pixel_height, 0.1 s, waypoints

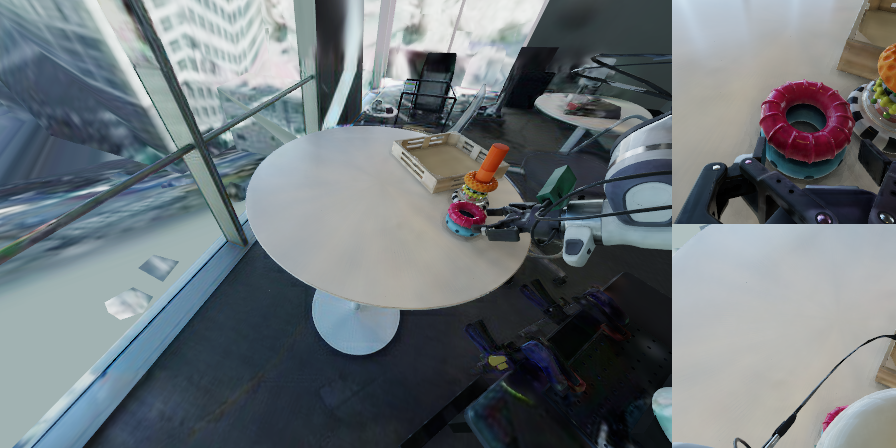R 391 423 425, -55 58 60, 74 -1 68, 88. Camera 466, 1 72 69, 100 -2 0

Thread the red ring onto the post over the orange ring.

R478220044500500501500
